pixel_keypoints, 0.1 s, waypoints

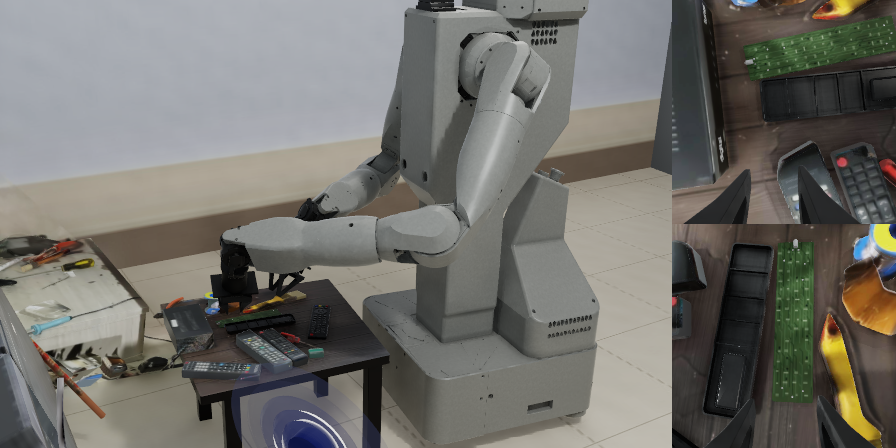R -151 166 1989, -46 89 -1, -48 -24 85, 41. L -241 198 1833, -10 70 71, 97 -8 22, 29. Camera 907, 0 -94 -34

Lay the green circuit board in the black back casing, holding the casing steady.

R459556505442623506432612506 L399576500410624501386627500
